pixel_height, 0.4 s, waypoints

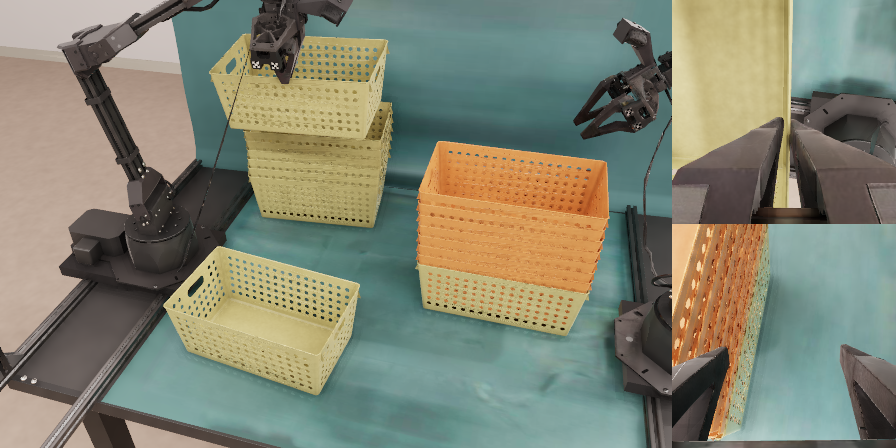R 411 520 956, -80 60 5, 15 11 98, 58. L -95 411 951, 6 99 15, -25 16 -95, 2. Camera 807, -2 60 80, 100 4 0

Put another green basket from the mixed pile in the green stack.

R598135265503494502506 L298063395500495502498
